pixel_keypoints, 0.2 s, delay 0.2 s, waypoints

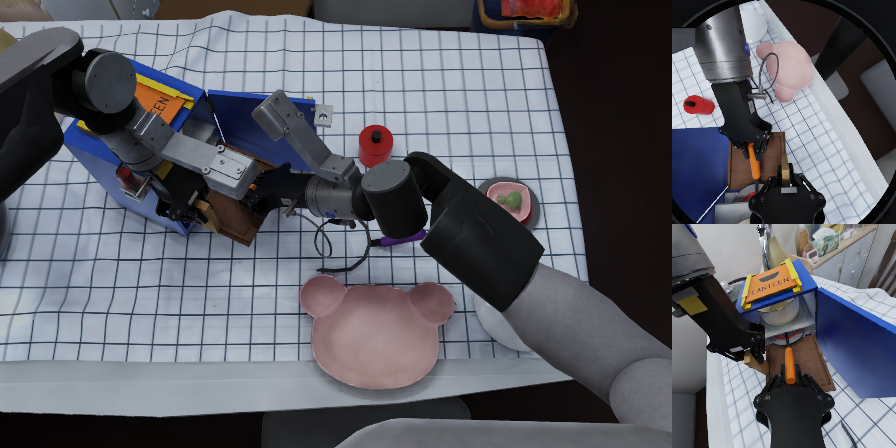R -131 -53 795, -77 -8 63, 53 -64 57, 17. L -186 -18 765, 23 47 85, -43 83 -34, 12. Camera 856, 0 -37 -93

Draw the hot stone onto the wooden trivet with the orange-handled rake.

R487460498420460505429448492 L324408499364490502371471497
